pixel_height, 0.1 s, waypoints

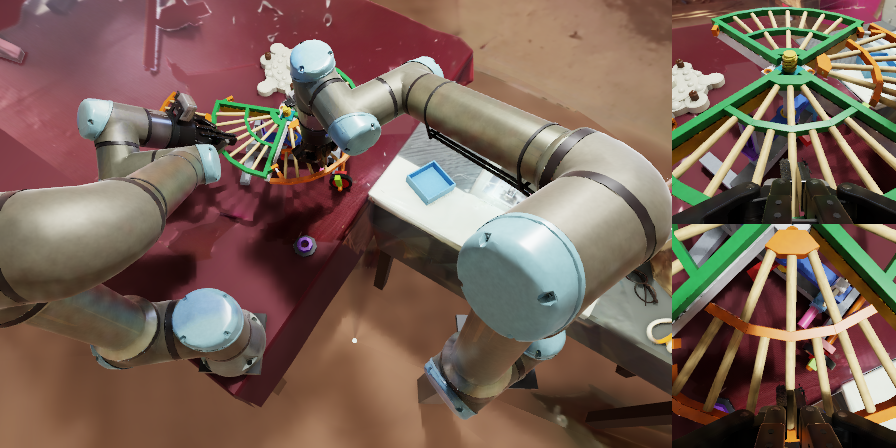R -43 779 584, 1 99 10, 85 -6 52, 8. L -266 782 650, 62 67 40, 52 3 -85, 8. Camera 975, -1 88 47, 100 1 0

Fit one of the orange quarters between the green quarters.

R321159197499500500492 L230140193500500500493
